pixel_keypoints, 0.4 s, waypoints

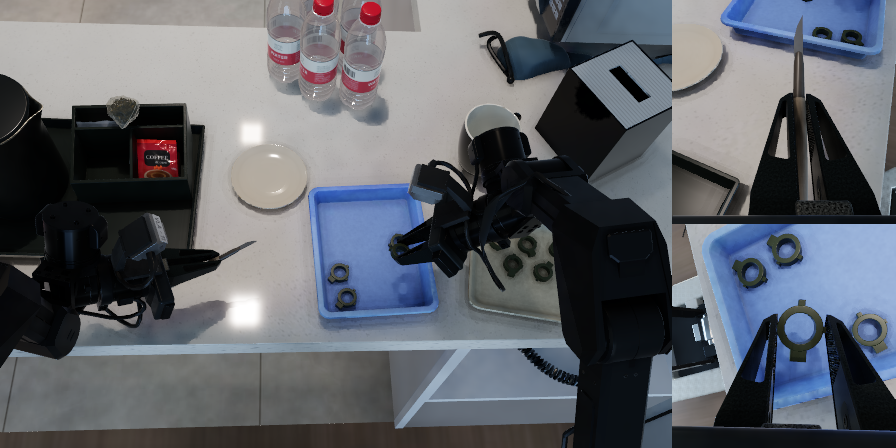R 94 36 909, -74 32 59, 23 -71 67, 28. L -164 48 864, 86 -14 50, 38 83 -41, 8. Camera 885, 8 -47 -88

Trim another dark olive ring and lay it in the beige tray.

R635507482547532483554524467 L282579499378564502373545498
